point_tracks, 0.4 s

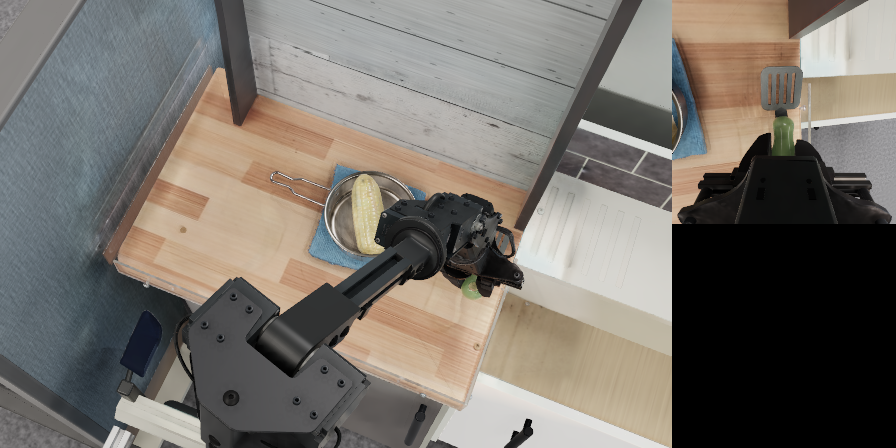R 136 54 844, 25 37 89, 89 28 -37, 22. Camera 850, 0 -40 -92
0: (459.8, 234.9, 0.736)
1: (454.7, 272.2, 0.851)
2: (494.6, 285.2, 0.836)

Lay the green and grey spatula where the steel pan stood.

0: (441.2, 224.0, 0.719)
1: (448.9, 266.4, 0.830)
2: (468.5, 272.3, 0.823)
